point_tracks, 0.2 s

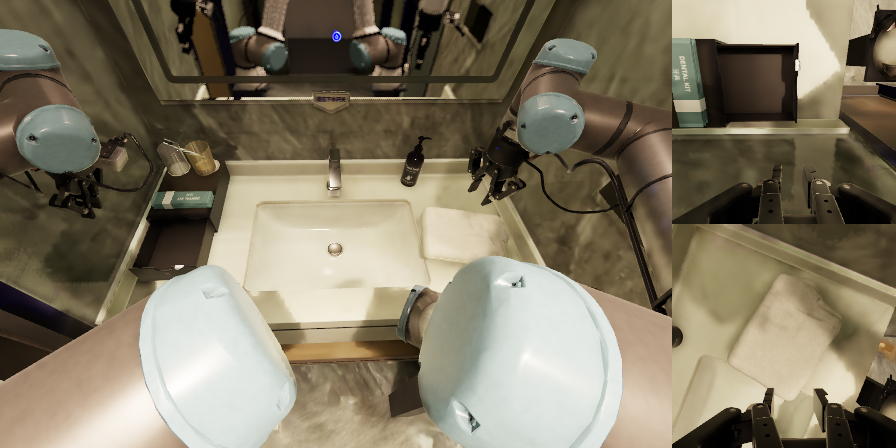R 343 -71 687, -3 60 80, 42 73 -54, 42. L -506 -33 595, -31 61 73, 5 77 -63, 24. Camera 751, 2 -60 -80
0: (505.1, 154.0, 0.592)
1: (471.4, 185.5, 0.704)
2: (489.2, 203.2, 0.671)
10: (69.8, 163.7, 0.508)
11: (85.3, 216.3, 0.581)
12: (95.8, 200.5, 0.609)

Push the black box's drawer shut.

0: (505.1, 154.1, 0.592)
1: (471.4, 185.6, 0.704)
2: (489.2, 203.2, 0.671)
10: (101.0, 222.8, 0.576)
11: (113.3, 263.7, 0.650)
12: (121.6, 247.5, 0.678)
